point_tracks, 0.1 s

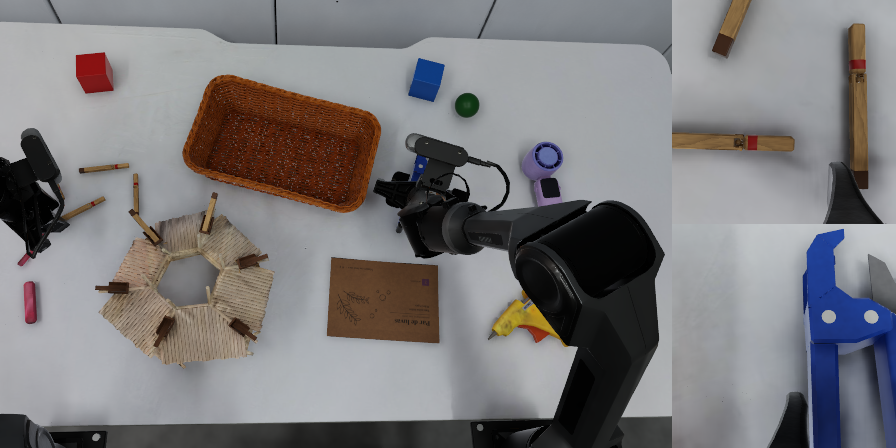R 145 -54 916, 14 -26 96, 95 30 -6, 64. L -431 -14 873, 22 22 95, 55 78 -31, 32. Camera 862, 7 -38 -92
0: (426.9, 207.7, 0.802)
1: (401.2, 182.6, 0.919)
2: (451.5, 198.2, 0.914)
10: (-7.8, 193.5, 0.759)
11: (61.1, 228.3, 0.865)
12: (47.5, 202.0, 0.881)

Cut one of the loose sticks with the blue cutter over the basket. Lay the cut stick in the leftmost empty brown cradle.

0: (425.8, 204.2, 0.815)
1: (399.6, 179.9, 0.932)
2: (448.7, 195.7, 0.929)
10: (-0.6, 192.6, 0.769)
11: (65.9, 226.3, 0.876)
12: (52.3, 200.2, 0.891)
